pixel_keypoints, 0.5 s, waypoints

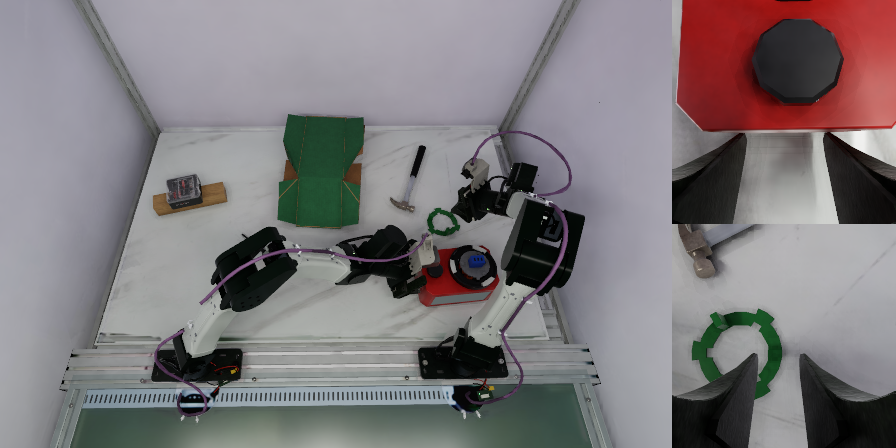R 342 -53 1082, -54 -22 81, 75 -56 34, 36. L 202 139 992, 84 21 51, 10 85 -52, 64. Camera 960, 0 -51 -86

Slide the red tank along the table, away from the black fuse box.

R658486501614482500628464503 L549573500590607497581558501
